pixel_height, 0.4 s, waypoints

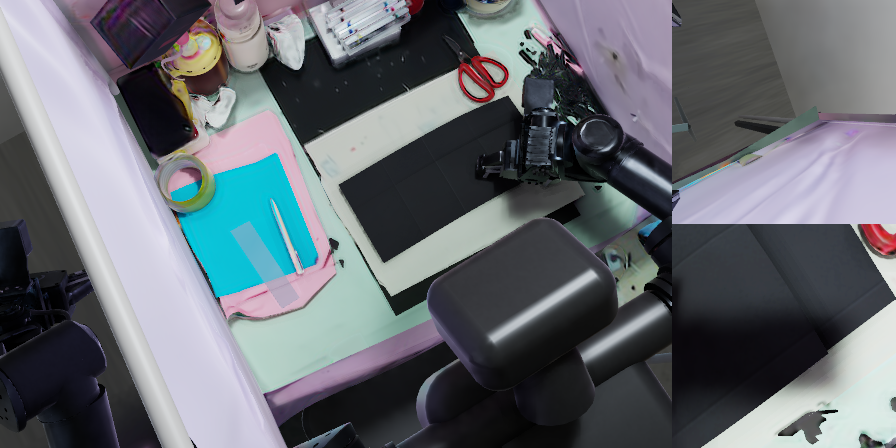R 320 1468 386, 0 100 -2, 99 0 -14, 102. L -394 1174 179, -7 82 57, 99 -1 12, 107. Camera 1462, 0 98 20, 100 0 0

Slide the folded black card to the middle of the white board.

R515174055509483500505
